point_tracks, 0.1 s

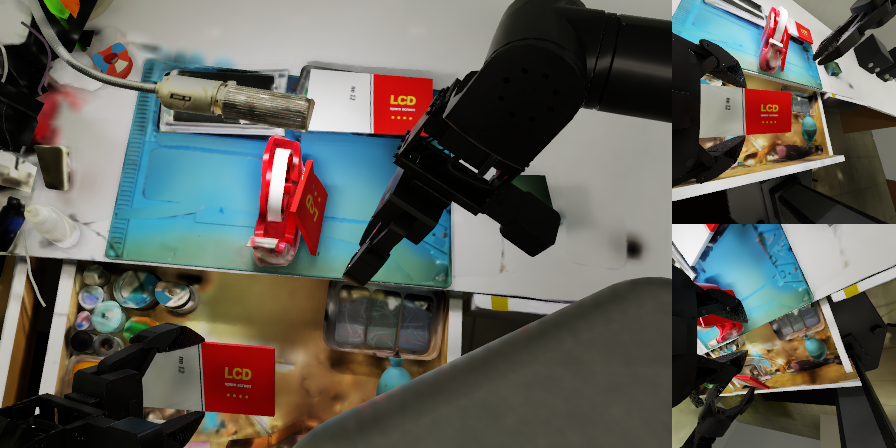R 26 42 793, -40 51 76, -37 67 -64, 50. L -160 184 812, 57 -6 82, -2 100 8, 85. Camera 880, 0 -25 -97
0: (406.3, 206.3, 0.701)
1: (367.6, 239.3, 0.815)
2: (347.2, 281.1, 0.770)
10: (122.2, 402.7, 0.713)
11: (204.5, 417.1, 0.816)
12: (204.6, 332.9, 0.807)

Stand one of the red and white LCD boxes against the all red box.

0: (405.6, 225.5, 0.685)
1: (373.8, 276.3, 0.789)
2: (352.5, 305.9, 0.750)
10: (175.6, 402.2, 0.722)
11: (257.8, 405.8, 0.820)
12: (266.4, 338.3, 0.793)
